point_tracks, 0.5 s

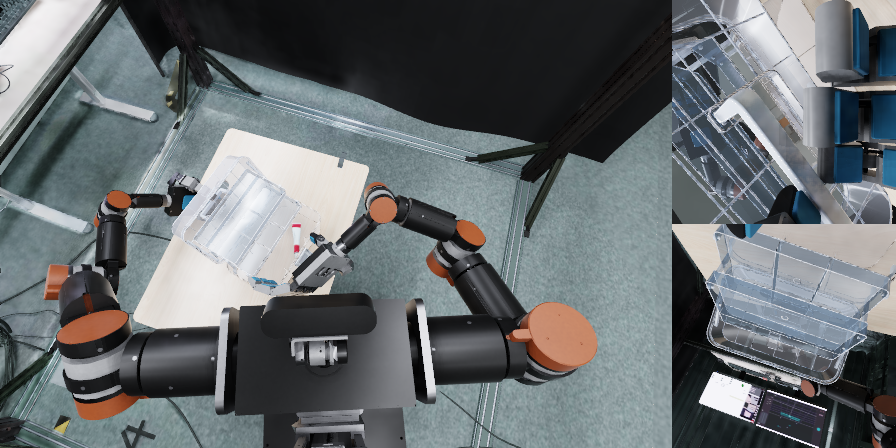R -107 69 995, -55 -62 56, 83 -48 28, 139, tips -101 -35 149, -163 -199 128, -133 -216 127, -103 -234 125. L -395 -76 1200, 81 38 -45, 31 38 87, 0, tips -101 75 129, -86 94 121, -47 85 85, -23 101 74. Camera 1222, -1 -35 -94
0: (320.0, 279.6, 0.928)
1: (272.2, 263.6, 0.973)
2: (321.4, 234.8, 1.017)
3: (-0.101, -0.035, 0.149)
4: (-0.163, -0.199, 0.128)
5: (-0.133, -0.216, 0.127)
6: (-0.103, -0.234, 0.125)
10: (195.5, 189.3, 1.254)
11: (219.8, 202.7, 1.209)
12: (216.2, 200.1, 1.191)
13: (-0.101, 0.075, 0.129)
14: (-0.086, 0.094, 0.121)
15: (-0.047, 0.085, 0.085)
16: (-0.023, 0.101, 0.074)

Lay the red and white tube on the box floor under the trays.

0: (320.0, 279.5, 0.928)
1: (271.7, 263.9, 0.973)
2: (321.9, 234.5, 1.017)
5: (-0.132, -0.216, 0.127)
6: (-0.103, -0.233, 0.125)
10: (190.7, 188.8, 1.255)
11: (215.8, 200.8, 1.211)
12: (212.1, 198.2, 1.194)
